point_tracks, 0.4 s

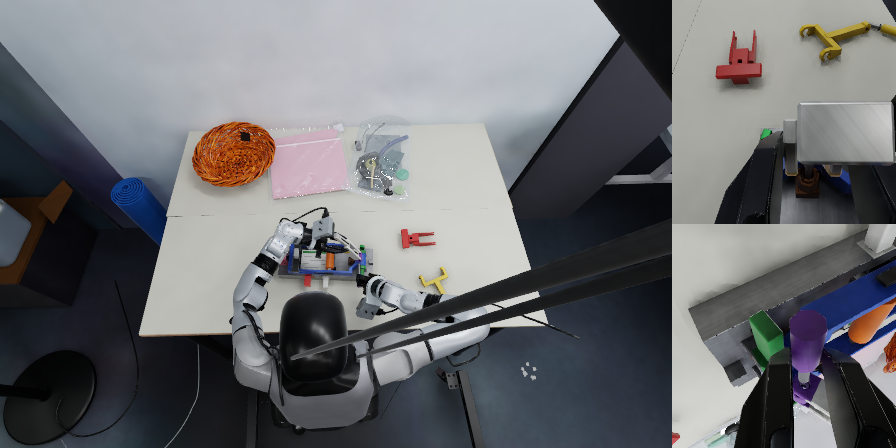R 72 159 1015, -39 -8 92, -87 -29 -39, 13. L 25 60 992, 92 22 32, -4 87 -49, 27. Camera 1046, -2 -49 -87
0: (382.1, 289.9, 0.905)
1: (365.9, 280.6, 1.022)
2: (356.1, 278.0, 1.008)
10: (304.2, 236.3, 0.954)
11: (344.5, 252.7, 0.981)
12: (344.9, 237.7, 1.004)

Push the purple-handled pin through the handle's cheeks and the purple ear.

0: (381.6, 290.0, 0.904)
1: (363.2, 280.0, 1.018)
2: (357.3, 278.5, 1.010)
10: (304.2, 236.4, 0.954)
11: (344.6, 250.5, 0.984)
12: (344.9, 239.8, 1.000)
